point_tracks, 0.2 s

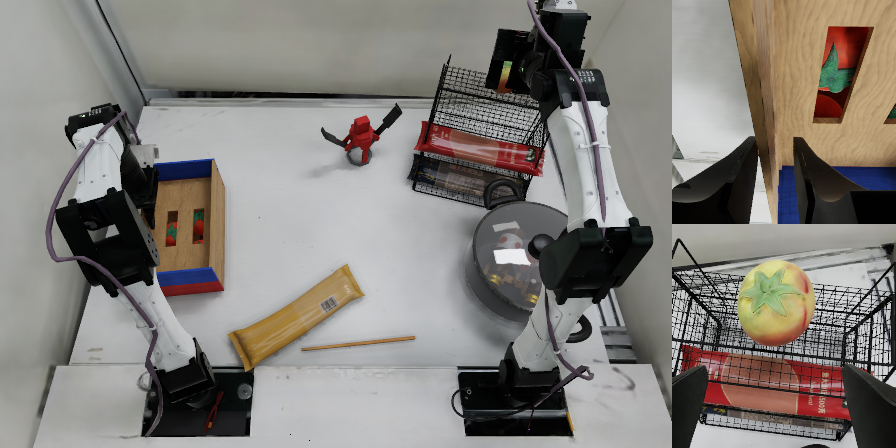R 351 -286 880, 13 -51 85, 99 14 -7, 87. L -401 -4 959, -2 53 85, 99 -8 8, 24. Camera 951, 1 -49 -87
0: (533.3, 91.6, 0.778)
1: (490.3, 72.1, 0.884)
2: (546.9, 78.6, 0.877)
10: (123.6, 187.7, 0.858)
11: (155.6, 221.0, 0.961)
12: (134.3, 222.7, 0.958)

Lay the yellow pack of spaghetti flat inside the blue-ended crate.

0: (533.4, 91.6, 0.778)
1: (490.3, 72.2, 0.884)
2: (547.1, 78.7, 0.877)
10: (123.8, 186.9, 0.864)
11: (155.6, 218.8, 0.969)
12: (134.2, 220.5, 0.966)
